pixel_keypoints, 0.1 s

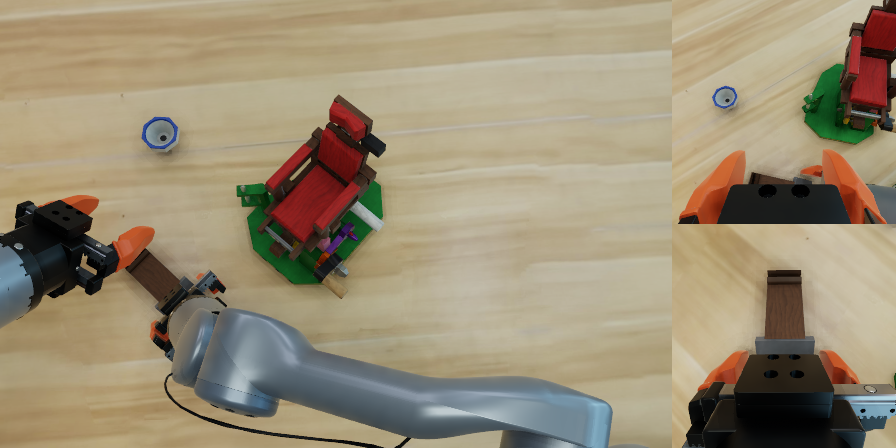R -194 99 745, -38 -7 92, 66 -71 22, 69. L -204 -4 553, 31 -32 89, 88 46 -14, 55. Camera 756, 0 -30 -95

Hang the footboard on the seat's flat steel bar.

R365648504332643508364591499 L181569500318524500248464501
